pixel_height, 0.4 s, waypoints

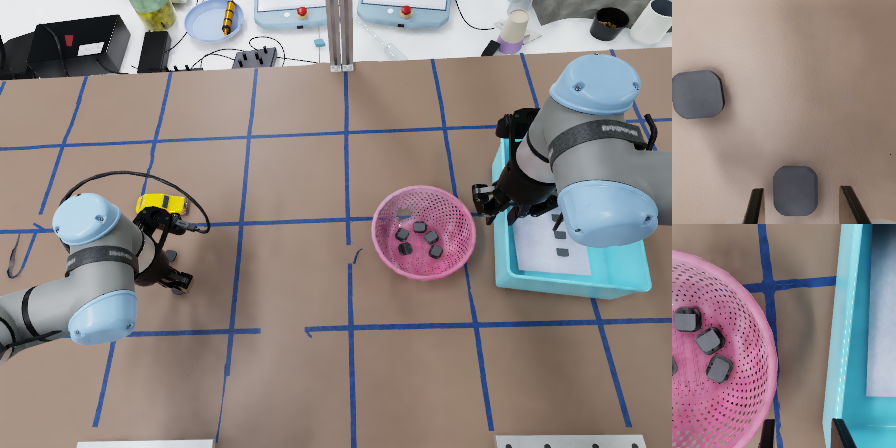R 256 638 302, 1 100 -1, 100 -1 -8, 34. L -366 776 231, 0 100 1, 95 0 -31, 42. Camera 806, -4 91 42, 100 5 0

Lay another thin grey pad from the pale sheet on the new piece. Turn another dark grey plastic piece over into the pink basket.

R513214183500501500501 L175285028
